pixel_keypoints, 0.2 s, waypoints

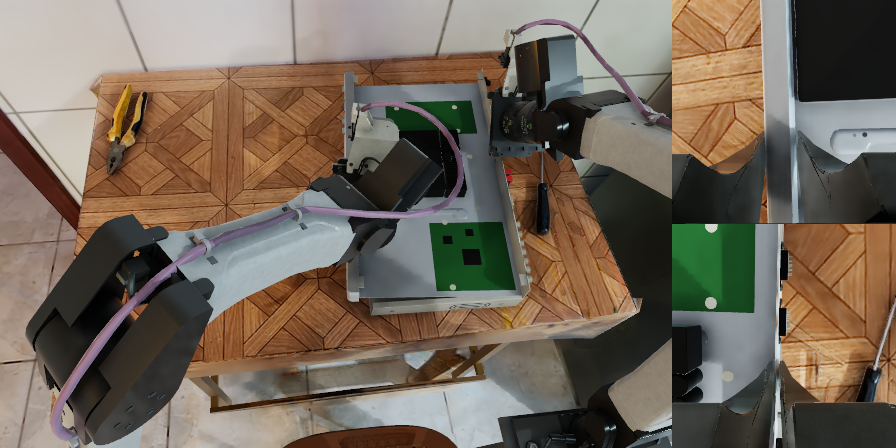R 262 -131 777, -3 -21 98, 100 -3 3, 4. L 24 -27 725, -6 -33 94, 99 9 10, 22. Camera 704, 4 -48 -87

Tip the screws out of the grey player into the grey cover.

R707423471667421477678422477 L535545432534503444520502448
